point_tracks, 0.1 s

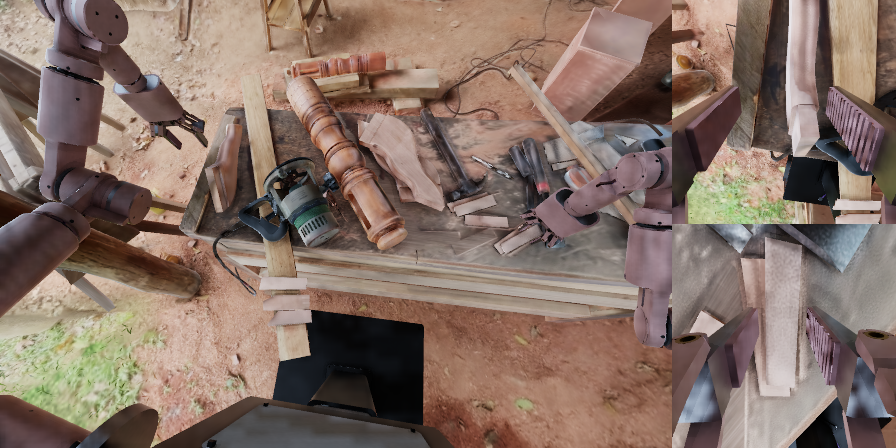R 507 26 714, 18 32 93, 49 79 -36, 34. L -366 -204 695, 6 32 94, 100 -7 -4, 61. Camera 740, -7 -39 -92
0: (556.4, 218.4, 0.603)
1: (522.5, 225.7, 0.724)
2: (537.9, 242.5, 0.705)
10: (160.3, 109.9, 0.582)
11: (207.3, 142.4, 0.694)
12: (176.3, 145.2, 0.697)

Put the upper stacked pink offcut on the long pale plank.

0: (559.8, 216.1, 0.610)
1: (521.3, 226.1, 0.731)
2: (536.7, 243.3, 0.711)
10: (160.3, 109.9, 0.582)
11: (207.6, 142.3, 0.694)
12: (176.1, 145.1, 0.697)
